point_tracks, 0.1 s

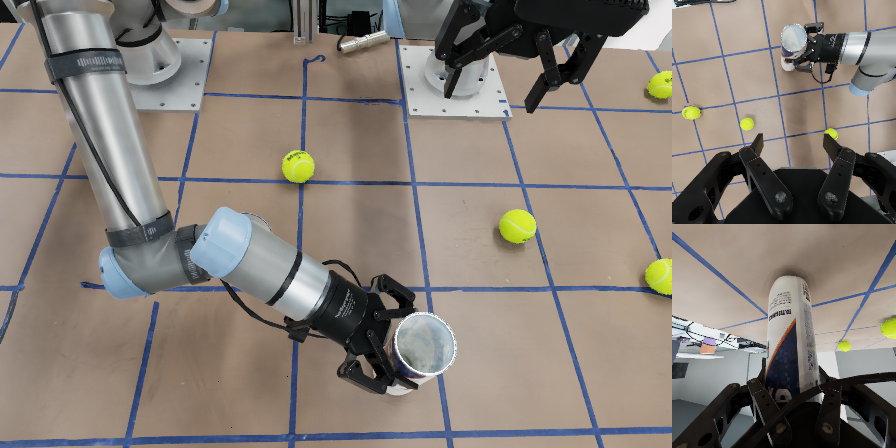R 112 178 542, 81 53 25, 37 -80 48, 74. L 170 -138 456, -12 57 82, -99 -17 -2, 88. Camera 701, 6 -49 -87
0: (347.5, 314.7, 0.512)
1: (409.8, 391.8, 0.520)
2: (428.9, 324.5, 0.564)
10: (543.8, -8.9, 0.358)
11: (440.0, 93.2, 0.454)
12: (533.5, 110.0, 0.457)

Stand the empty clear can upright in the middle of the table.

0: (343.9, 312.8, 0.510)
1: (404.9, 395.4, 0.515)
2: (427.2, 318.4, 0.566)
